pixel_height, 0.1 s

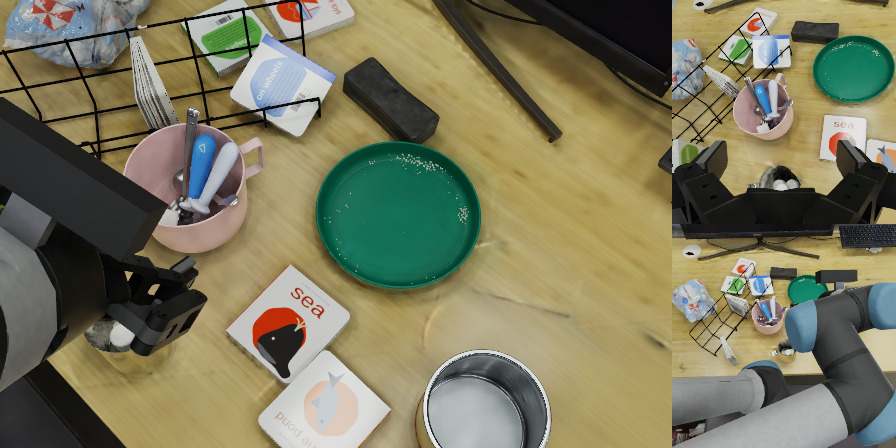R -140 410 202, 11 79 60, 84 25 -48, 85. Camera 704, 0 89 46, 100 0 0

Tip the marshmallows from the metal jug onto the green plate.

R132287245519473487500
